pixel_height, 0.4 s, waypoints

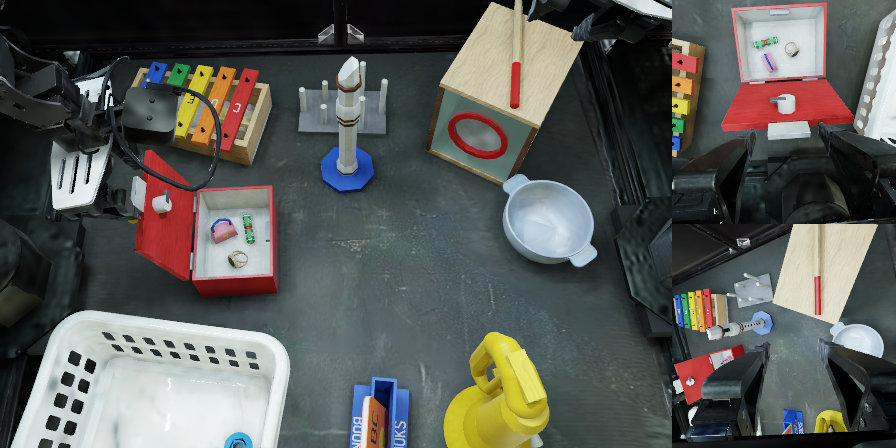R 222 439 449, -25 87 42, 92 35 -17, 45. L -236 588 344, 27 96 2, 5 0 -100, 59. Camera 770, 0 89 45, 100 1 0

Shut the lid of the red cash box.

R559022331500500500501 L134190180500500500459
